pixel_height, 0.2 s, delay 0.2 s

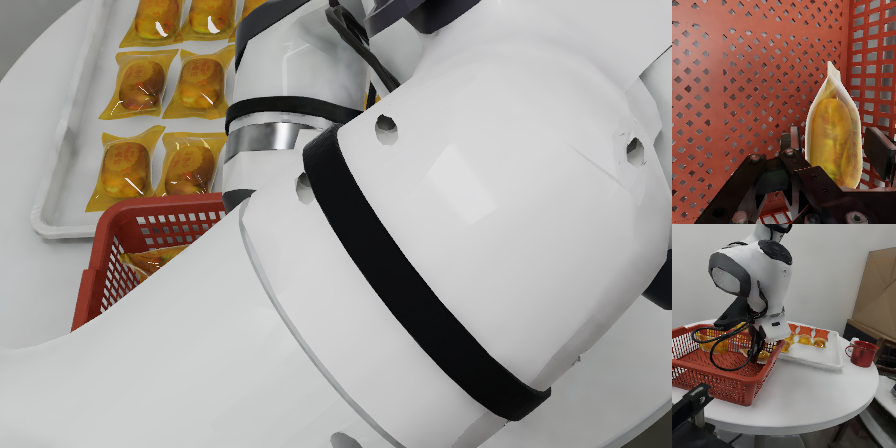R -69 818 632, -22 89 41, 1 -42 91, 53. Camera 855, -9 76 64, 99 12 0

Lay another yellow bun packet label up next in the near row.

R364263035500500500501
